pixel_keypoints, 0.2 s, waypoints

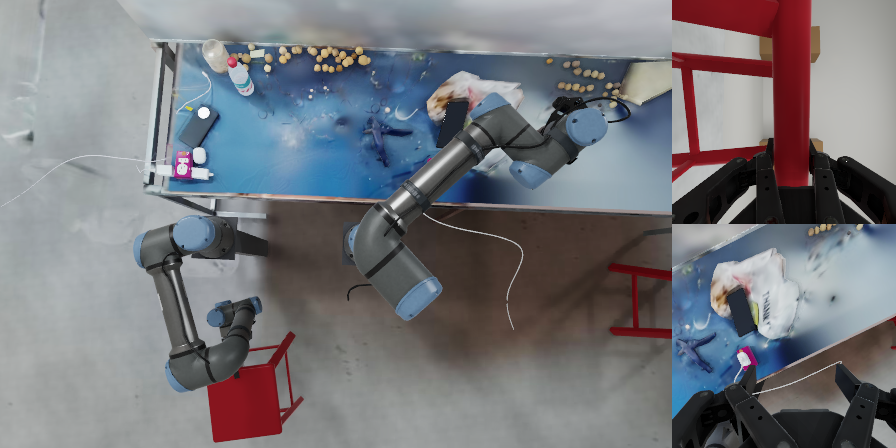R 544 -217 1139, 11 -7 99, 88 47 -7, 88. L -426 655 1794, 24 97 -11, -2 -10 -99, 37. Camera 1540, -2 -11 -99

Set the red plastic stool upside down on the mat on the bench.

R713374500679371500712395500 L396684492401727502402725482
